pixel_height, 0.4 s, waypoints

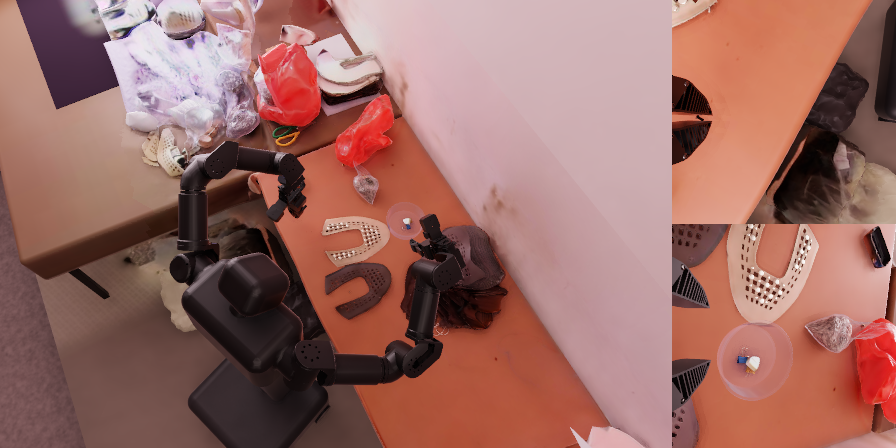R 281 1548 723, -27 77 59, 87 -7 49, 43. L -160 1702 905, 1 100 3, -81 -2 58, 4. Camera 1754, 0 89 45, 100 0 0

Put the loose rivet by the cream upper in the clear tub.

R419239206500500500501 L333215080484472466496
